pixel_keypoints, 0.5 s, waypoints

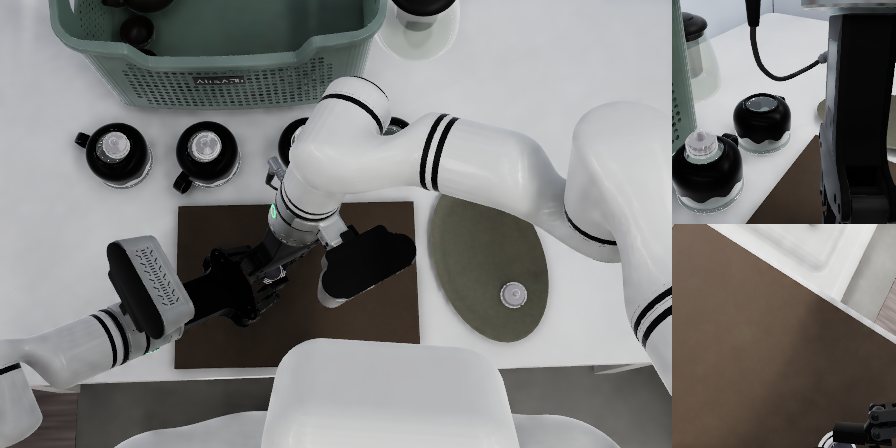R -73 48 947, -25 38 89, -82 42 -40, 28. L -77 54 952, 70 -28 66, 52 83 -20, 24. Camera 1014, 0 -24 -97

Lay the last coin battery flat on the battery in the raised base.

R488477472478529474445554476 L347624500442591501425549499
